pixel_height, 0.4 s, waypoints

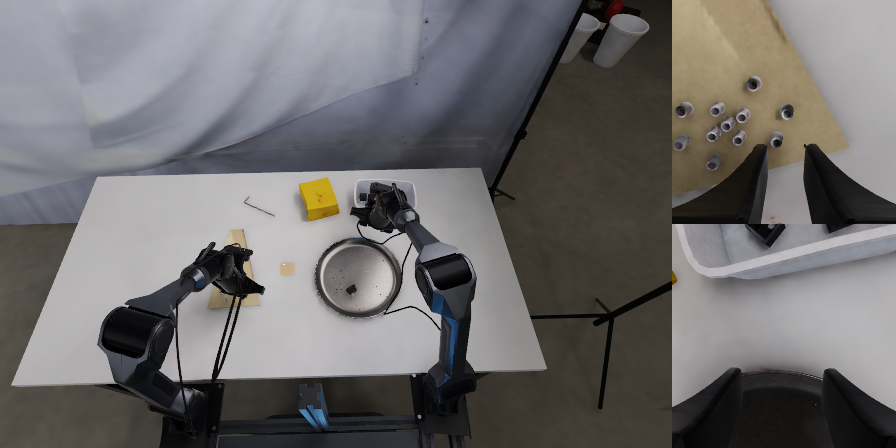R 111 932 585, -9 95 31, 96 17 -23, 47. L -270 971 388, 3 100 8, 97 -1 -25, 20. Camera 1026, 0 85 53, 100 0 0

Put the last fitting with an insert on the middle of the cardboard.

R361258080482449484501 L225298119552493488501
